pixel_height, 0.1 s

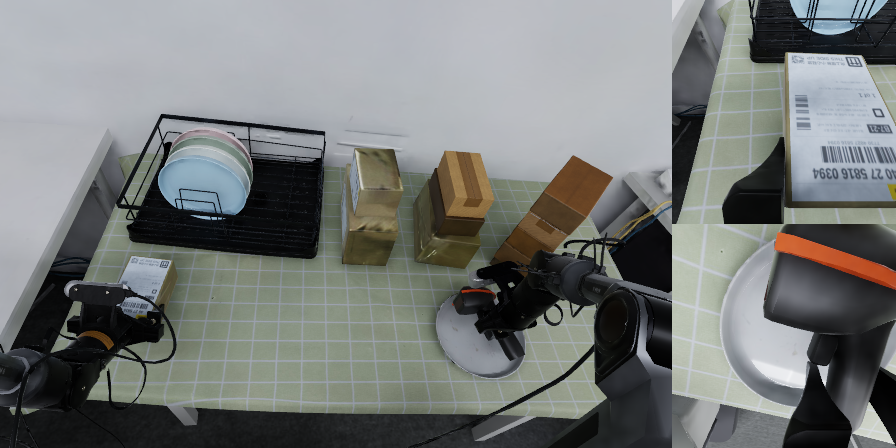R 390 700 310, 3 100 1, 95 -3 32, 40. L -284 694 316, 5 64 77, 100 0 -7, 76. Camera 765, 8 79 61, 99 -11 0

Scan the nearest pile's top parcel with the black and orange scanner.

R499335051497504503460 L131307065505498498460
